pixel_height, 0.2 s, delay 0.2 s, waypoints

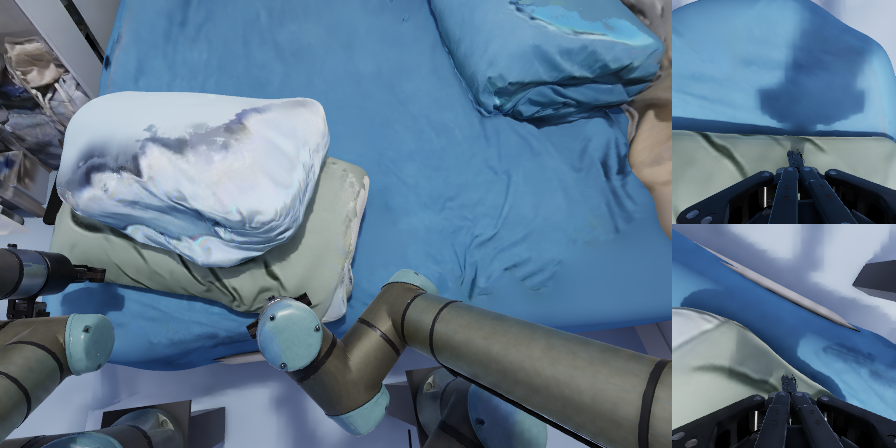R -73 690 132, -16 95 27, -85 0 -53, 0. L -461 693 209, 1 95 31, -100 0 5, 0. Camera 759, 6 89 44, 100 -7 0

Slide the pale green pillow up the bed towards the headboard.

R280304069500501500500 L101267066501500500501
